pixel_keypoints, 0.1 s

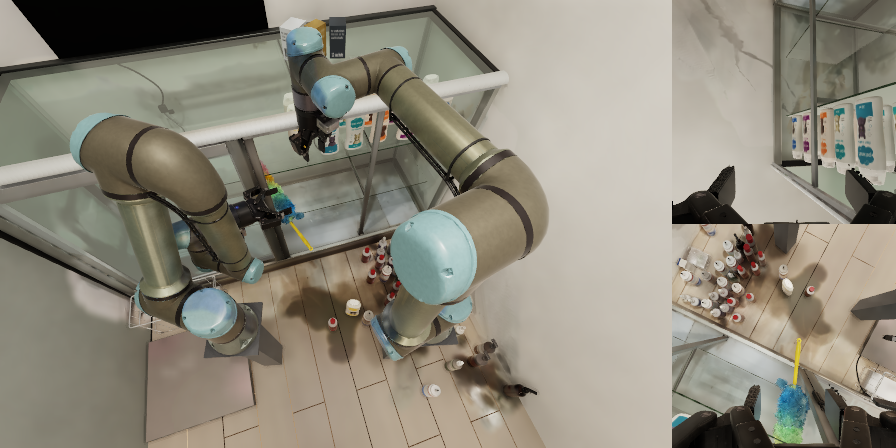R -66 -210 844, -1 52 86, -73 58 -36, 55. L -162 -77 894, 82 -36 44, -54 -72 43, 88. Camera 1631, 1 -52 -86

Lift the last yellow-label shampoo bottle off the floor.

R476365571488400565469421561 L412483501441447500457482500
